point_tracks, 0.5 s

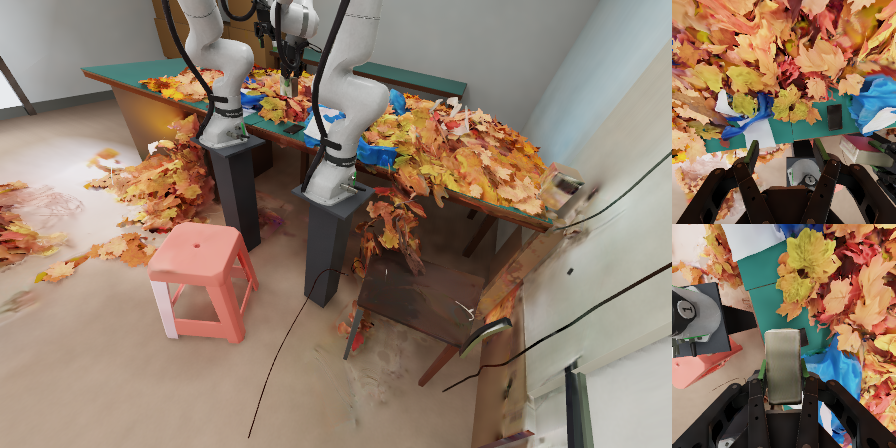R -221 -684 1226, -28 63 72, 62 -45 64, 42. L -347 -903 1301, -6 69 72, 84 43 -34, 77. Camera 832, 12 -75 -65
0: (294.6, 55.8, 1.139)
1: (285.8, 83.9, 1.206)
2: (295.2, 82.7, 1.246)
10: (265.4, 19.2, 1.214)
11: (275.9, 50.7, 1.284)
12: (261.8, 47.1, 1.317)

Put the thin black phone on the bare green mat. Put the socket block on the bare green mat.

0: (279.9, 65.7, 1.160)
1: (273.4, 91.5, 1.237)
2: (276.2, 90.8, 1.252)
10: (259.7, 10.3, 1.222)
11: (270.0, 42.2, 1.289)
12: (256.4, 38.8, 1.324)
